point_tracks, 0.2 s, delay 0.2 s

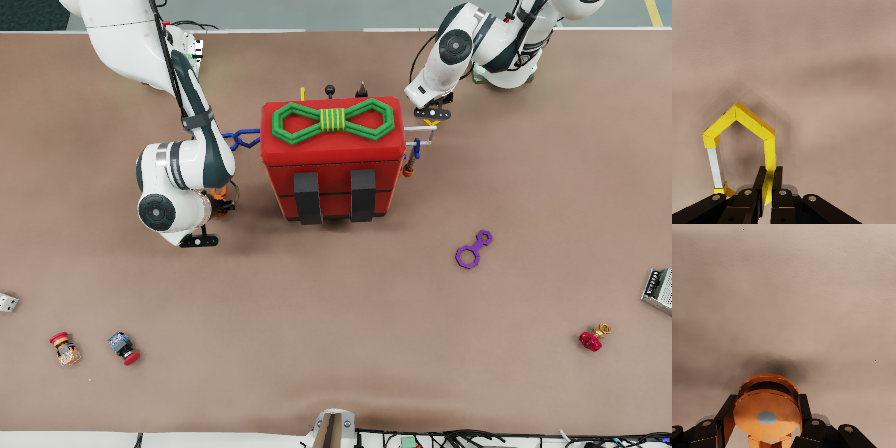R -321 -48 1083, 1 -6 100, -100 6 2, 54. L 263 -353 1178, 3 5 100, -99 -13 4, 9. Camera 1039, -2 -33 -94
0: (202.4, 207.3, 0.963)
1: (231.4, 205.4, 1.082)
2: (204.3, 207.2, 1.084)
10: (433.6, 88.9, 1.058)
11: (420.2, 104.1, 1.179)
12: (430.0, 105.2, 1.178)

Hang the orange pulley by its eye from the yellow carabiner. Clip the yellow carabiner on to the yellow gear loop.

0: (199.6, 169.1, 0.950)
1: (228.5, 158.4, 1.056)
2: (216.5, 157.8, 1.062)
10: (415.9, 61.1, 1.002)
11: (397.4, 69.7, 1.117)
12: (403.9, 72.2, 1.121)
